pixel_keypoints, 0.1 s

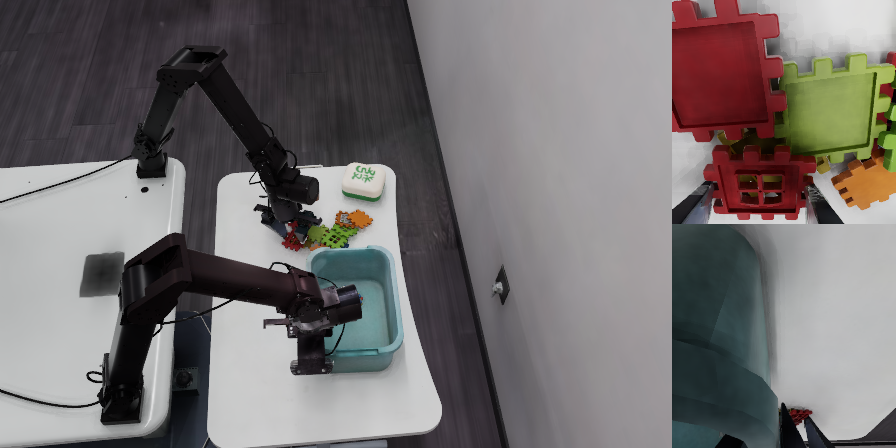R -51 198 1211, -3 26 97, -100 3 -4, 14. L -100 32 1456, 16 68 72, 88 23 -42, 50. Camera 1184, 0 -62 -79

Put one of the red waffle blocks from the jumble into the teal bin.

R474639501481650500467650501 L447467500470525501447516499
